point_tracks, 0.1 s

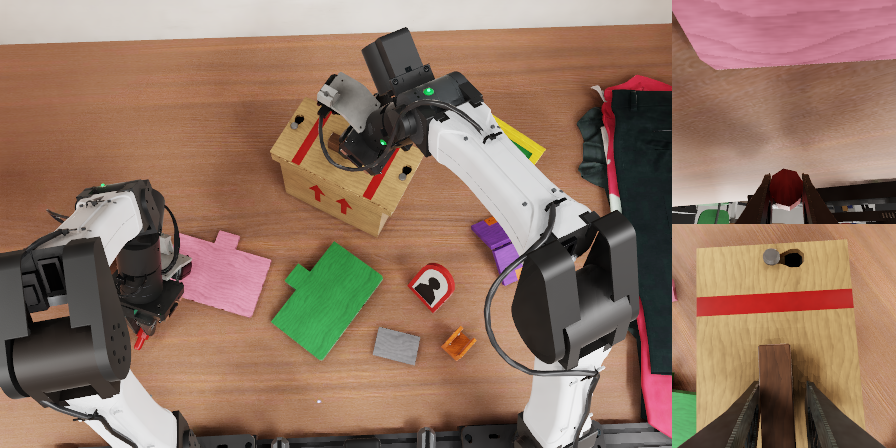R 21 -117 838, -43 7 90, 53 -79 32, 27. L -291 158 864, -16 75 64, 95 29 -11, 17. Camera 896, 0 -36 -93
0: (392.9, 126.6, 0.730)
1: (342.1, 156.6, 0.831)
2: (358.5, 133.2, 0.846)
10: (140.3, 273.2, 0.787)
11: (156.4, 331.5, 0.862)
12: (134.3, 323.9, 0.866)

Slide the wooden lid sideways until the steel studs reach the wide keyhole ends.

0: (390.5, 123.1, 0.722)
1: (338.4, 154.0, 0.821)
2: (353.3, 130.2, 0.836)
10: (142.0, 274.6, 0.794)
11: (152.9, 330.6, 0.870)
12: (141.0, 326.6, 0.872)
